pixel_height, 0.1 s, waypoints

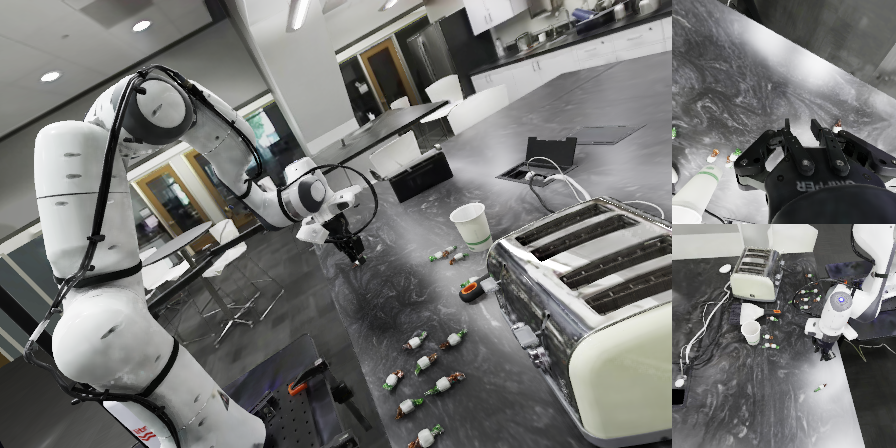R -159 432 888, 2 100 2, -58 -1 81, 42. Camera 512, -17 31 93, 88 47 0

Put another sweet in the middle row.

R354254080497499502501
